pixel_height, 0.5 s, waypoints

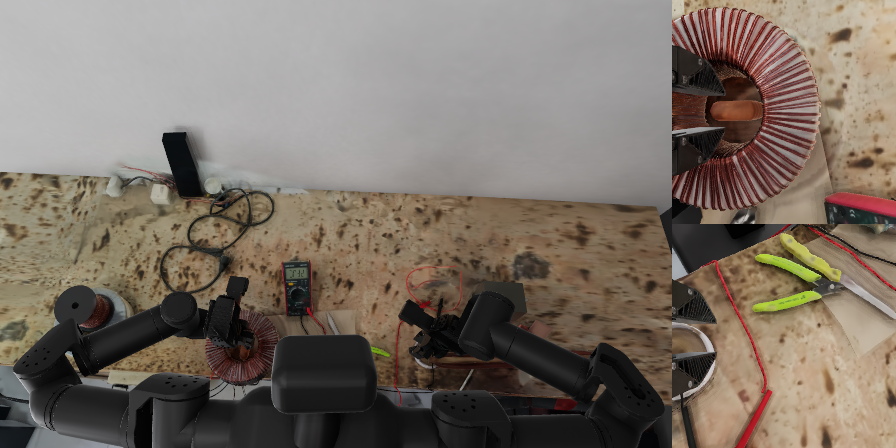R 229 1201 263, -24 97 8, 50 5 86, 27. L -252 1203 263, 0 100 -1, 99 0 -11, 31. Camera 1282, 0 89 47, 100 -1 0

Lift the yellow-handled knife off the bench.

R350334062485555486531 L236336152501500500501
